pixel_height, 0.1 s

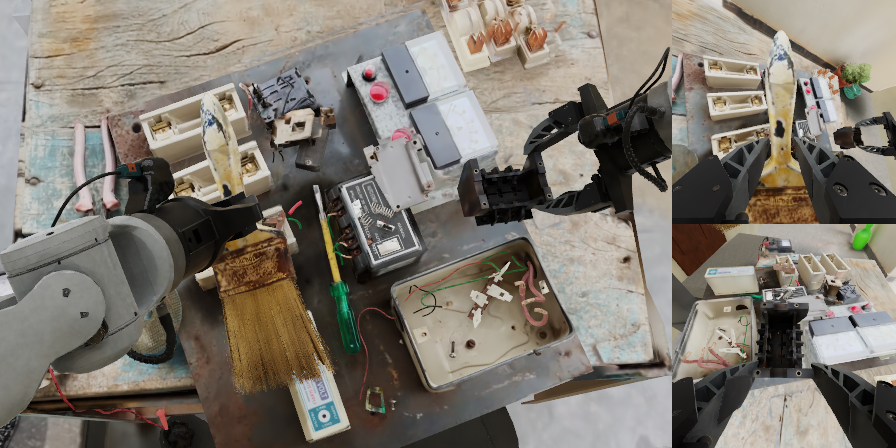R 243 825 304, -65 75 -11, -18 -1 98, 64. L -103 742 238, 36 78 51, 87 -48 12, 28. Camera 946, 0 96 29, 100 0 0

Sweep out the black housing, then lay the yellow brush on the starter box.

R542178120500500500459 L237208205501500500472
